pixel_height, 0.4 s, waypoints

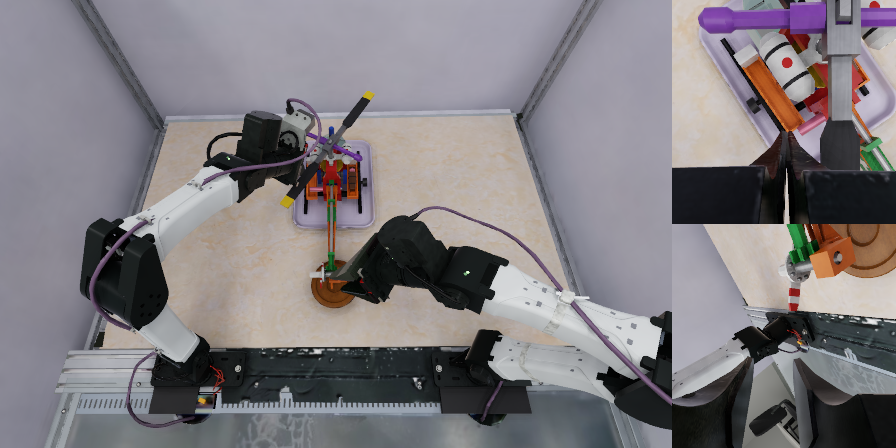R -4 654 247, -66 66 34, 53 74 -41, 34. L -100 682 535, 44 61 66, 83 0 -55, 0. Camera 855, -2 87 49, 100 2 0

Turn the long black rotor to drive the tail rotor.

R343279201500500500499 L333181182504498497500
